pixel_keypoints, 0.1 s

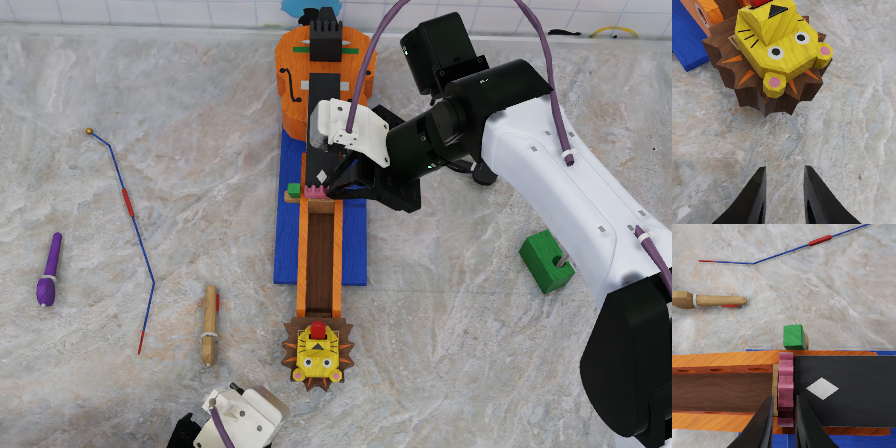R 1 -40 800, -72 32 62, 1 -88 47, 12. L -72 204 738, 49 -28 82, 78 57 -27, 19. Camera 841, 2 -47 -88

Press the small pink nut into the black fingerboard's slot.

R626353451534437461534403458 L352883500446820499414779501
